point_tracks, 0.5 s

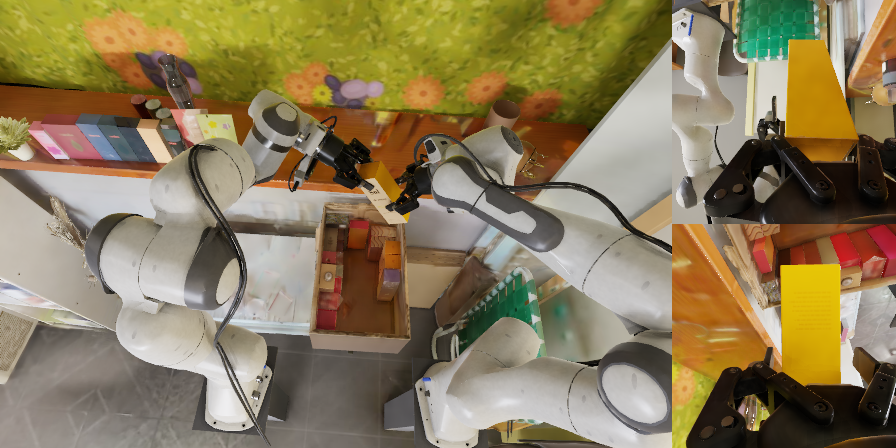R 150 -76 969, -57 26 78, -31 81 -50, 88. L 98 -120 936, 83 50 24, 33 -80 50, 61. Camera 1288, 2 -51 -86
0: (425.5, 180.0, 0.876)
1: (396.0, 181.0, 0.996)
2: (386.7, 211.8, 0.943)
10: (335.2, 152.9, 0.907)
11: (377.9, 166.9, 0.957)
12: (369.3, 189.7, 0.916)

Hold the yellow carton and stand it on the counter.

0: (420.0, 184.3, 0.895)
1: (390.1, 189.4, 1.006)
2: (384.1, 208.4, 0.973)
10: (336.1, 152.5, 0.910)
11: (376.6, 172.1, 0.949)
12: (372.2, 183.4, 0.928)
